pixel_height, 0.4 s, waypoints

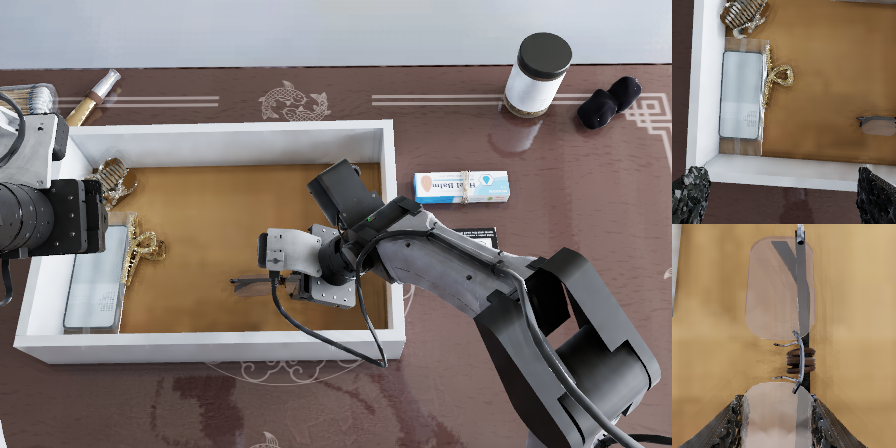R -69 806 283, -57 82 -2, -1 2 100, 31. L -288 558 265, -4 92 40, 100 1 6, 74. Camera 860, -2 91 42, 100 2 0

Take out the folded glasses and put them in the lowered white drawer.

R297292026501500500496 L064221309504500499501
